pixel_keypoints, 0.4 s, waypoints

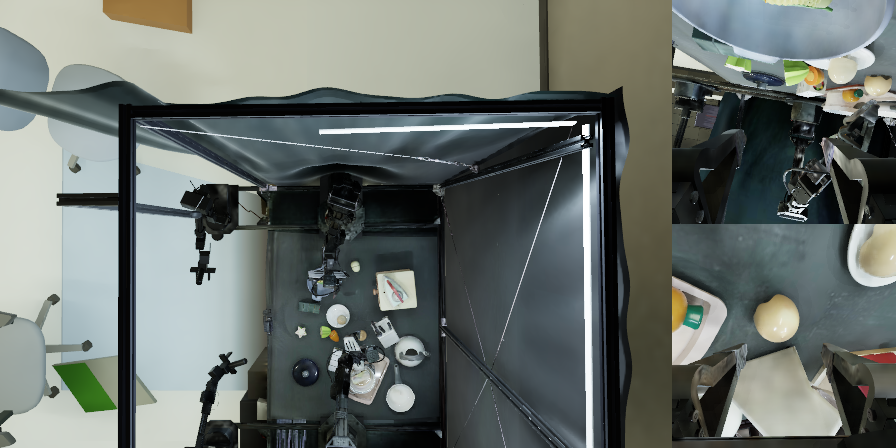R 108 483 1940, 40 -35 84, -31 -92 -23, 63. L -43 283 1879, -9 92 38, 99 3 15, 63. Camera 2008, -2 -2 -100

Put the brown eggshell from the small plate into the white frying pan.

R509689481514680489521655484
